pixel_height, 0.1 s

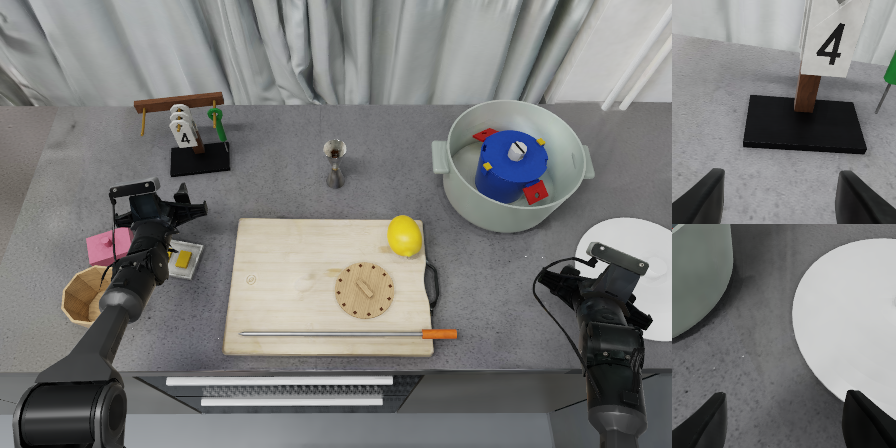R 403 730 298, 34 66 67, 88 2 -47, 56. L -325 760 492, -9 40 91, 99 -5 12, 50. Camera 870, -1 87 48, 100 1 0

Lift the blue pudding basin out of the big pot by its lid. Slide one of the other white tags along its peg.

R558247161500489499501 L181176133528498510499
